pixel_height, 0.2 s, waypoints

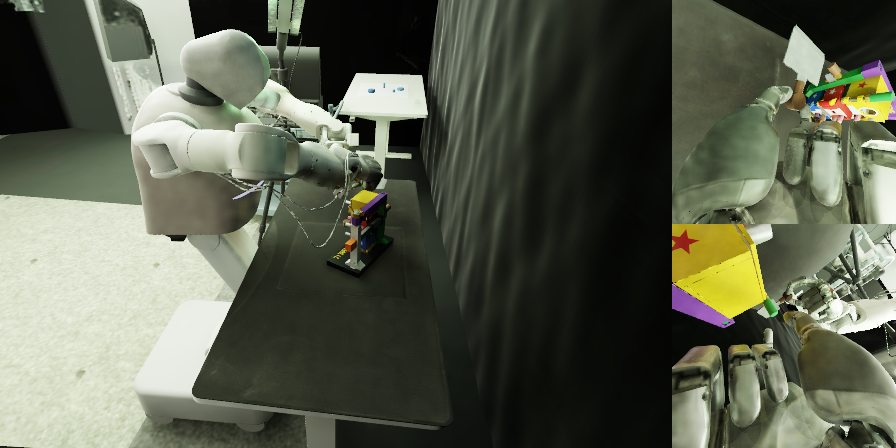R 91 566 1174, 2 78 62, -100 5 -3, 29, tips -52 -76 196, -49 -112 195, -28 -79 96, -7 -84 89, 10 -90 78. L 87 651 1321, 78 44 -44, -52 9 -85, 23, tips -42 78 193, -41 109 193, -25 77 97, -6 79 93, 13 85 83. Camera 816, 0 53 85, 100 0 0

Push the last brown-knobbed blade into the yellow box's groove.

R364179249500500500502t500500500i500501500r500500500 L327187174497529508477m500500500r500500500l500500500
